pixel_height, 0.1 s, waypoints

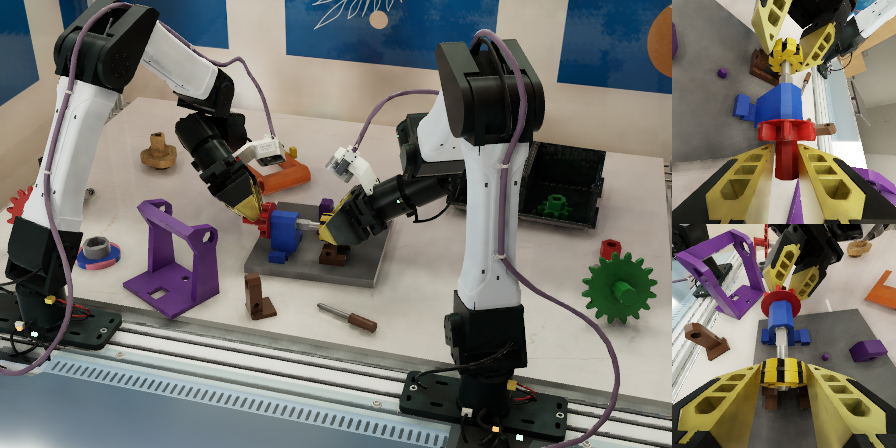R -9 688 1121, -83 53 16, 26 11 96, 43. L -125 687 1150, 57 52 -64, -15 -70 -70, 20. Camera 756, 0 52 85, 100 0 0

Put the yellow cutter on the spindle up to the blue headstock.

R312220075507493504457 L256216070500499499480
